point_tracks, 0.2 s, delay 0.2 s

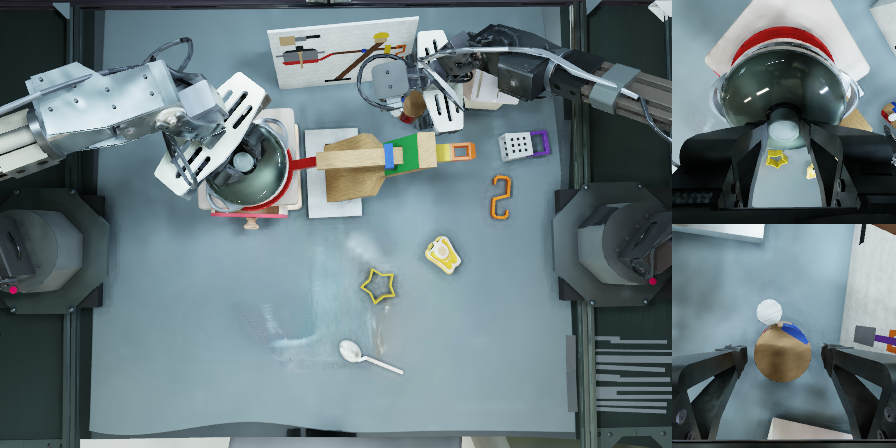R 130 -200 826, -28 9 96, -18 -98 4, 60. L -121 -81 650, 13 13 98, 62 -78 2, 25. Camera 848, 1 -5 -100
0: (450.1, 77.0, 0.712)
1: (418.4, 127.3, 0.825)
2: (409.4, 80.3, 0.828)
10: (208.5, 134.6, 0.532)
11: (254.4, 149.0, 0.651)
12: (232.9, 175.8, 0.650)

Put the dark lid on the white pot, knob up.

0: (447.0, 81.8, 0.724)
1: (416.7, 131.3, 0.837)
2: (407.5, 84.6, 0.841)
10: (205.6, 131.2, 0.537)
11: (248.9, 155.9, 0.654)
12: (239.5, 167.8, 0.653)
